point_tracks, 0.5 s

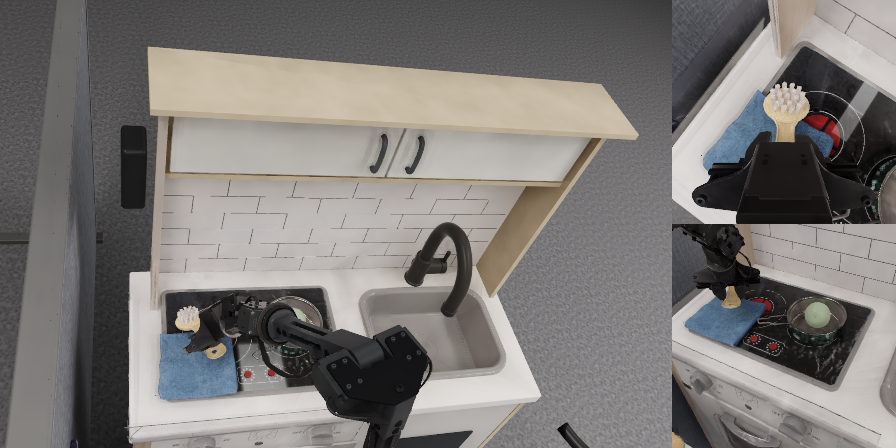R -190 165 946, -53 31 79, 66 -43 62, 24. Camera 886, 24 -66 -72
0: (240.2, 321.1, 0.852)
1: (194.1, 345.0, 0.933)
2: (217.7, 328.9, 0.960)

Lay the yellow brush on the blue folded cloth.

0: (235.5, 348.3, 0.844)
1: (190.8, 366.7, 0.928)
2: (212.7, 352.0, 0.951)
